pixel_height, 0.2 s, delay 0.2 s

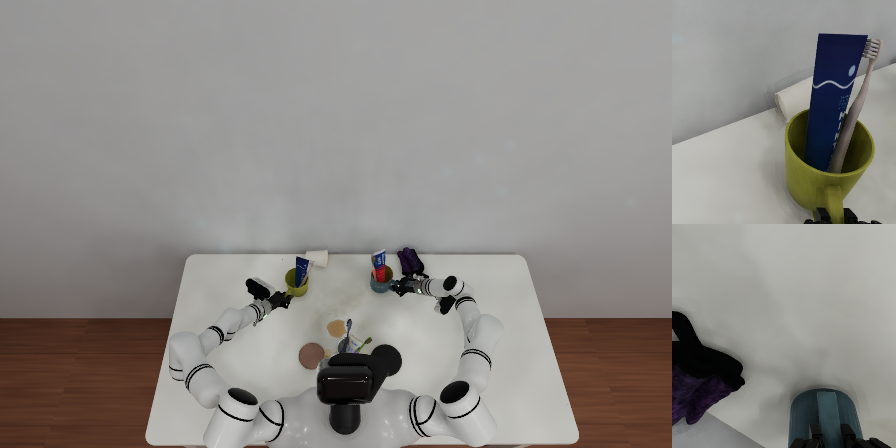R 241 1393 688, -44 79 43, -63 8 -78, 18. L -171 1395 642, 37 72 58, 85 -1 -53, 15. Camera 1469, 1 82 57, 100 -1 0

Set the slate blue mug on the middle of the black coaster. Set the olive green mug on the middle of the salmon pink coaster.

R396285078500500501482 L286296074500500500485
